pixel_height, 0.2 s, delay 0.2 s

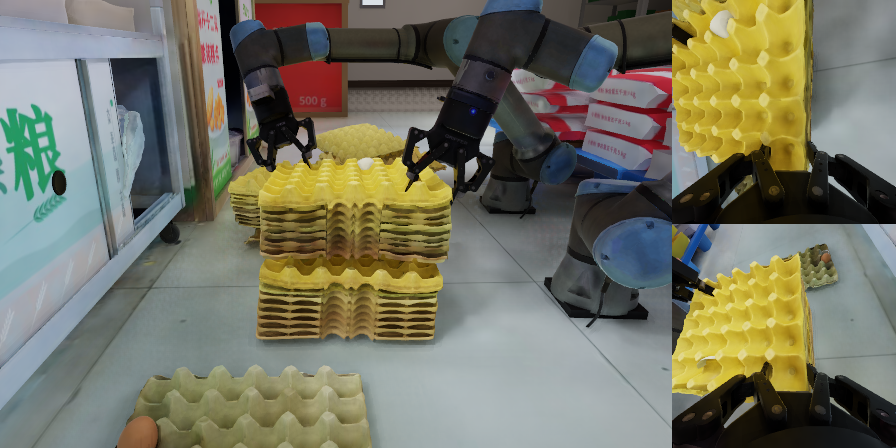R -87 225 946, 30 86 -41, -94 33 1, 60. L 147 219 741, -36 93 -6, 93 35 -6, 61. Camera 453, 0 33 94, 100 0 0

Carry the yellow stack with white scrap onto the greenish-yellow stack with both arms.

R294187202496501502460 L427213212497501502460
